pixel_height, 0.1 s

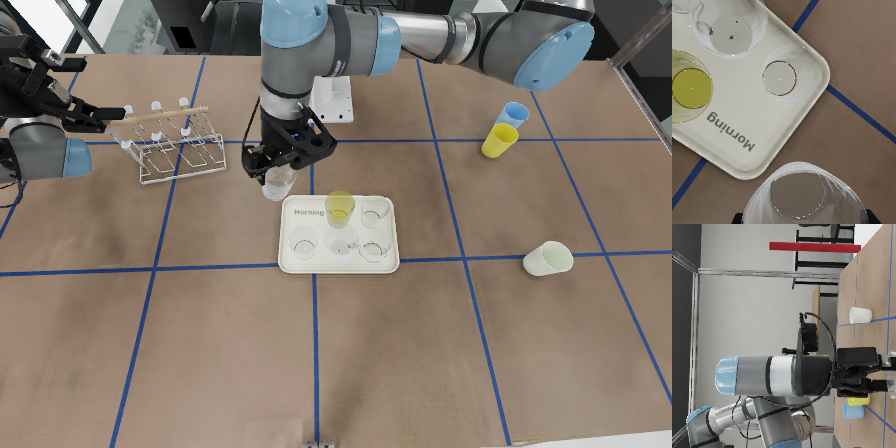R -328 313 349, 100 0 4, 0 100 0, 82. L -99 500 340, -20 98 -8, -75 -21 -62, 79. Camera 704, 4 91 41, 100 -5 0

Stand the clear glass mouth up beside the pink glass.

R105092391500500500499 L284179185504493485459
